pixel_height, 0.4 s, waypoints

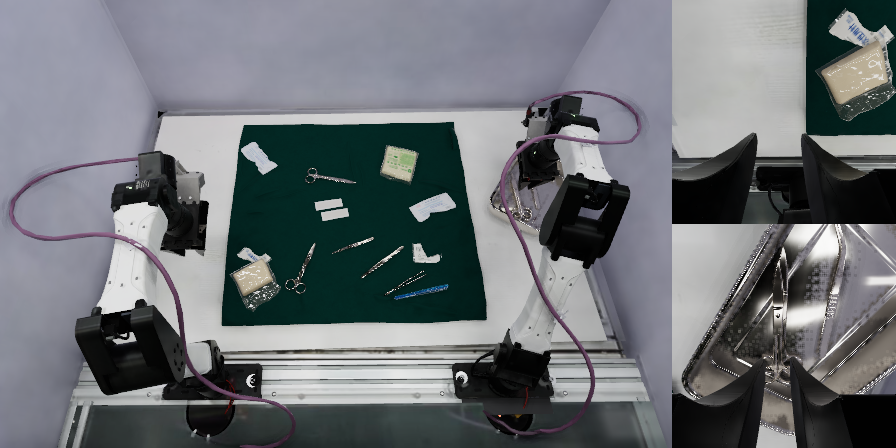R 474 894 625, 0 95 32, 100 -1 2, 21. L -306 811 401, 0 96 28, 100 0 1, 38. Camera 963, 0 87 49, 100 0 0

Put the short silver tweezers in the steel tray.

R482190101502437502515 L192248152500500500501
